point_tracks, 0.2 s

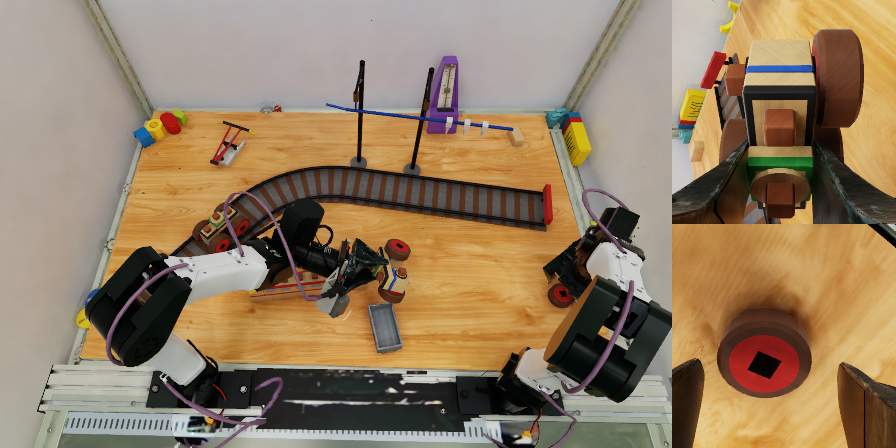R 492 144 973, 32 31 90, 55 71 -44, 72. L 84 89 891, 94 35 8, -34 80 50, 31. Camera 953, -2 -51 -86
0: (575.7, 280.3, 0.866)
1: (550.8, 275.3, 0.994)
2: (584.2, 308.9, 0.953)
10: (321.3, 248.7, 0.881)
11: (374.2, 279.3, 0.903)
12: (384.2, 259.7, 0.878)

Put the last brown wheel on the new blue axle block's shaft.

0: (574.2, 280.7, 0.873)
1: (548.4, 275.1, 1.001)
2: (582.3, 307.8, 0.962)
10: (321.3, 248.6, 0.881)
11: (375.3, 277.1, 0.900)
12: (383.0, 262.1, 0.881)
